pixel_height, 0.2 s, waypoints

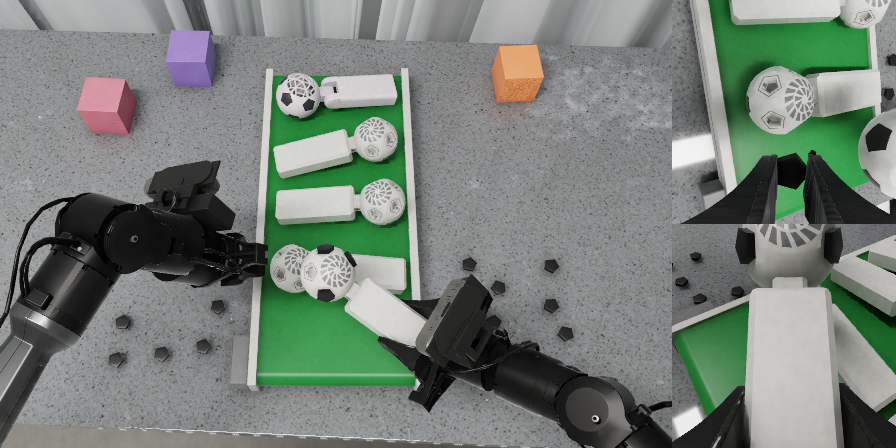R 68 721 208, -72 51 47, 54 -1 84, 44. L -106 686 269, 49 85 21, 87 -47 -12, 18. Camera 850, -1 91 42, 100 1 0

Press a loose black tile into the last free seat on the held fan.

R395328129493501506456 L264260194503499483496
